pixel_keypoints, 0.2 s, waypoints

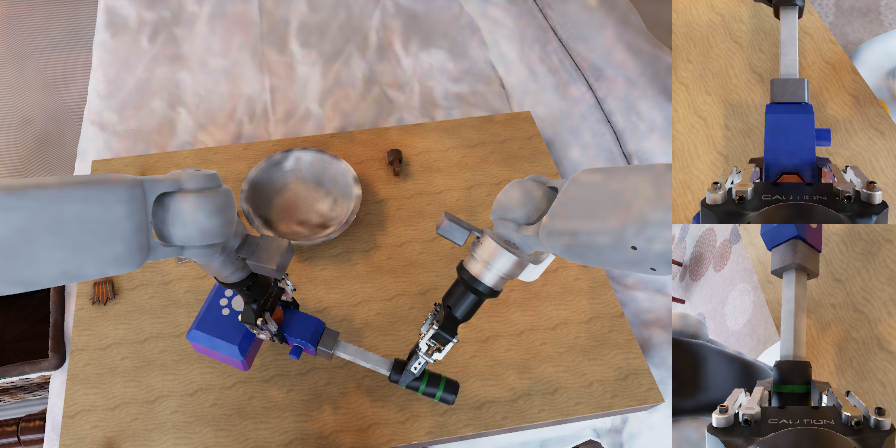R 103 222 792, -52 80 30, 23 -21 95, 36. L -69 163 825, 31 61 73, -37 79 -50, 42. Camera 977, 0 -53 -85

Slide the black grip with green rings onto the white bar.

R611628503563729511566710494 L423598500449678504461637496
